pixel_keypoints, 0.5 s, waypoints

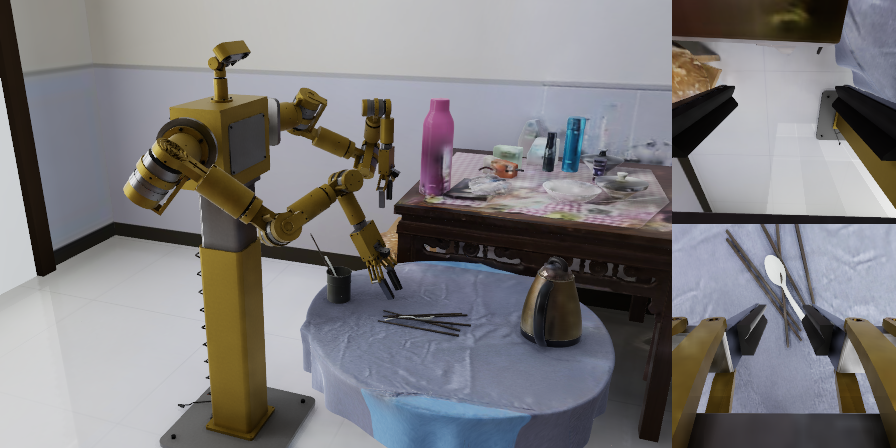R 176 203 1859, 45 86 22, -54 46 -71, 38. L 191 -73 2354, 1 94 34, -33 32 -89, 91. Camera 920, 0 -94 -34

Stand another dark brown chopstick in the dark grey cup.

R539557505562599507551616503 L550427500545478500553466500
